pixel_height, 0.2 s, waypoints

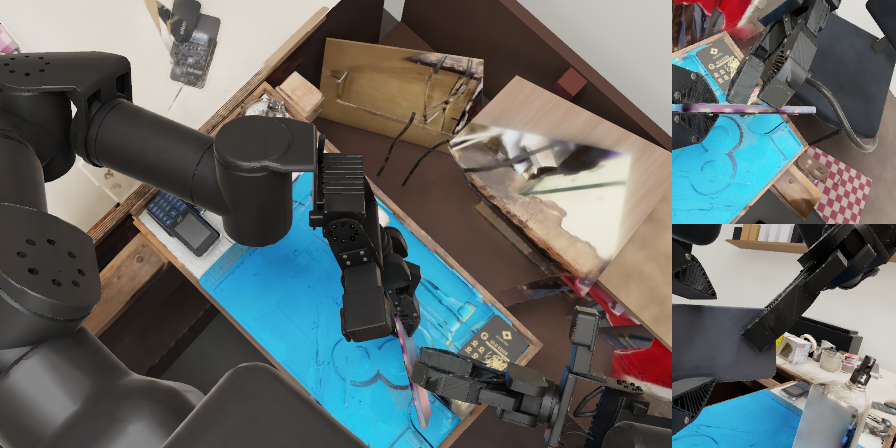R 104 952 -22, -95 14 28, 21 95 22, 71. L 83 936 24, 31 80 -52, -95 25 -18, 8. Camera 1129, 0 99 16, 100 0 0

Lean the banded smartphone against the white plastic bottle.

R418362177500500500484 L402325194500500500492
